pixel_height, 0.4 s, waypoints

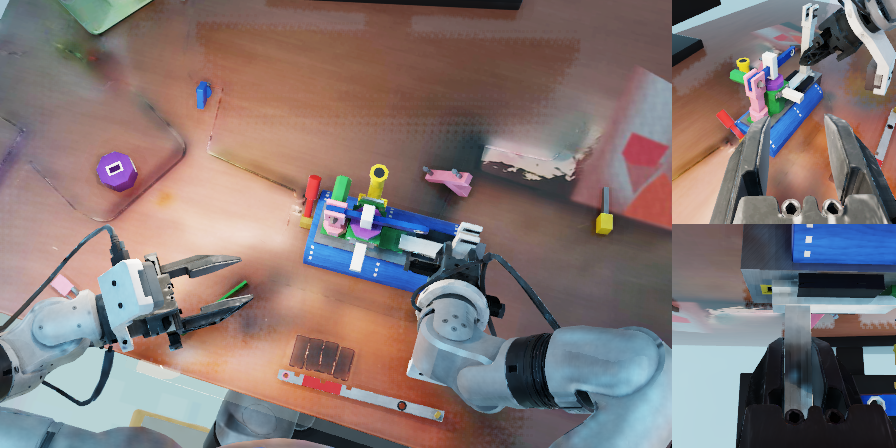R 132 886 176, 18 72 67, -97 1 25, 16. L -98 807 130, 94 16 31, 33 -6 -94, 36. Camera 961, 0 97 23, 100 0 0

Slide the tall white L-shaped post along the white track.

R454250075500504501498 L236281155500500500501
